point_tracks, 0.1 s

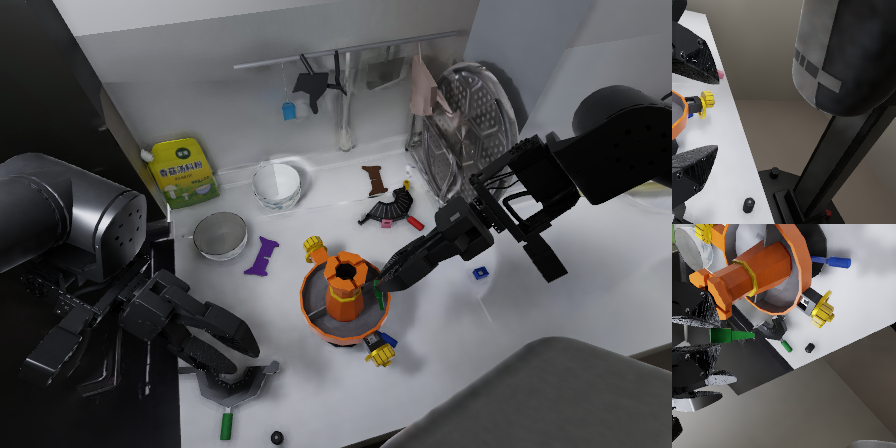R 70 86 552, -73 59 34, -15 35 -93, 15. L -127 188 510, 77 60 23, -60 55 58, 62. Camera 766, 0 -56 -83
0: (451.3, 235.0, 0.511)
1: (383.7, 276.3, 0.568)
2: (382.9, 287.9, 0.536)
10: (167.2, 313.3, 0.483)
11: (230.3, 370.7, 0.534)
12: (257.7, 350.7, 0.486)

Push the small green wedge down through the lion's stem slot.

0: (450.1, 248.9, 0.524)
1: (383.0, 291.6, 0.568)
2: (384.4, 299.7, 0.550)
10: (167.3, 313.3, 0.483)
11: (230.4, 370.8, 0.534)
12: (257.7, 350.9, 0.487)
